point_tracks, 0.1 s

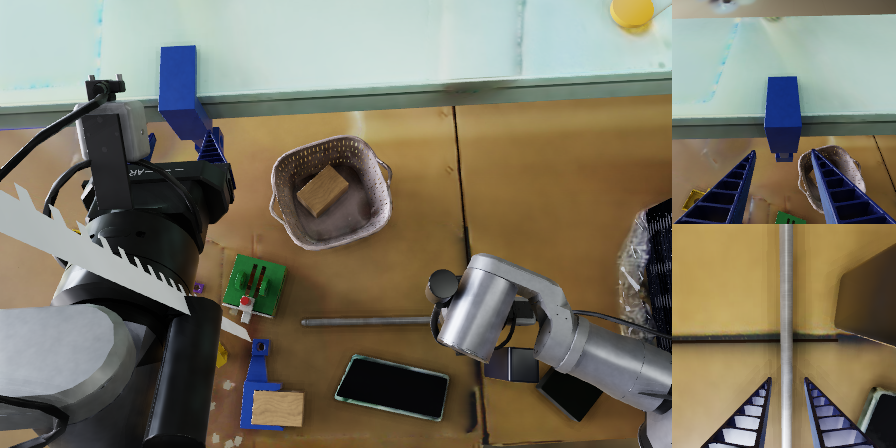R 211 169 884, 19 23 95, 2 97 -24, 35. L -158 -86 505, -4 -72 69, 100 -6 0, 56. Camera 924, 0 -24 -97
0: (459.0, 316.0, 0.769)
1: (454.6, 304.2, 0.890)
2: (456.9, 335.8, 0.877)
10: (155.0, 224.5, 0.421)
11: (217.4, 136.6, 0.505)
12: (141.9, 141.0, 0.504)

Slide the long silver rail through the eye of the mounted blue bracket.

0: (458.6, 316.3, 0.782)
1: (454.6, 306.2, 0.902)
2: (456.6, 334.3, 0.890)
10: (154.8, 224.4, 0.421)
11: (217.5, 136.5, 0.504)
12: (141.7, 140.9, 0.504)
